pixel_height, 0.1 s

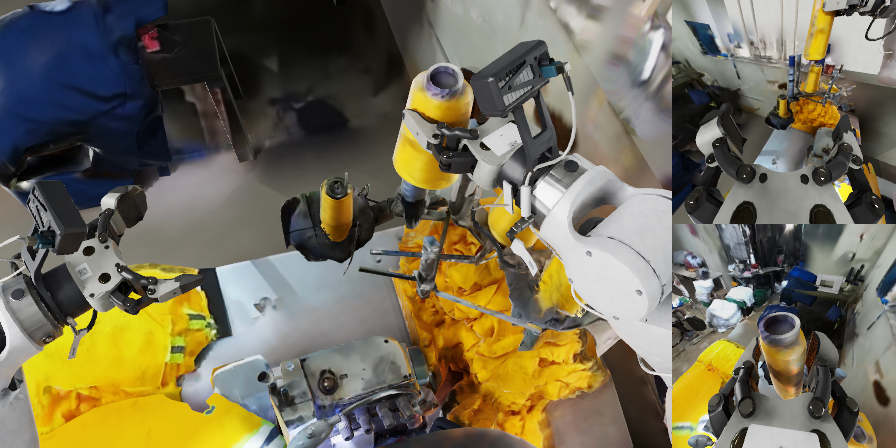R 102 445 397, -64 8 77, 77 0 64, 66. L -179 550 297, 80 4 59, 59 -1 -80, 121. Camera 1061, 0 87 49, 100 0 0

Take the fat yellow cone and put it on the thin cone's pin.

R411096623501499501459 L185225518501505499500
